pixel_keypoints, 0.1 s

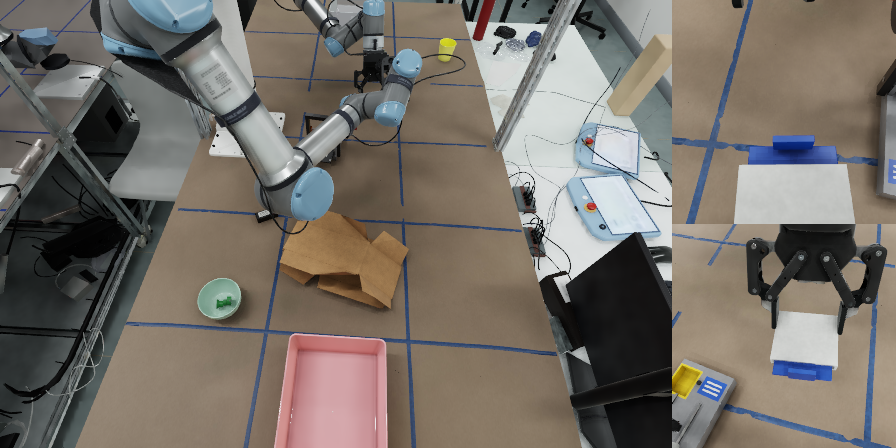R 164 -399 1264, -9 9 99, 99 -12 10, 47. L 142 -490 1408, 3 89 46, -100 4 -3, 78. Camera 1010, 0 -57 -82

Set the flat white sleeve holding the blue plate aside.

R532282493519321488535321486 L529249553516296554537297548
